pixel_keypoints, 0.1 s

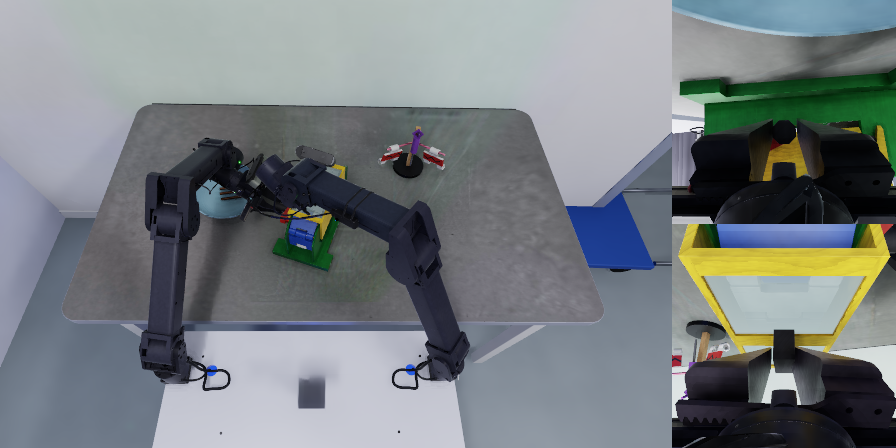R -48 -95 948, 21 -19 96, -95 -28 15, 16. L -155 -46 1036, 81 48 34, 32 -84 43, 20. Camera 928, 2 -52 -85

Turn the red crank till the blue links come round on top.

R468462517486461517479458516 L407440498447467494443480499
